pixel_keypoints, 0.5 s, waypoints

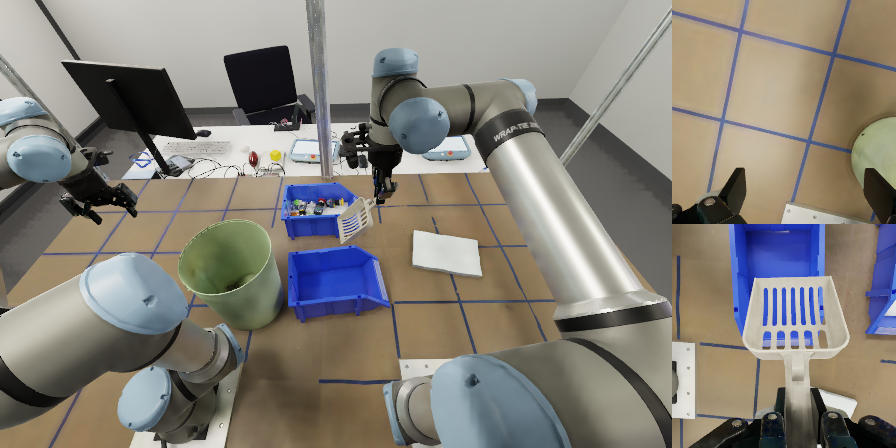R 110 -69 680, 4 65 76, -11 -75 65, 21. L -601 -14 743, 2 65 76, 97 -21 15, 88. Camera 917, -3 -65 -76

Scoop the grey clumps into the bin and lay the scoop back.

R552402537547465538545457519 L253444500
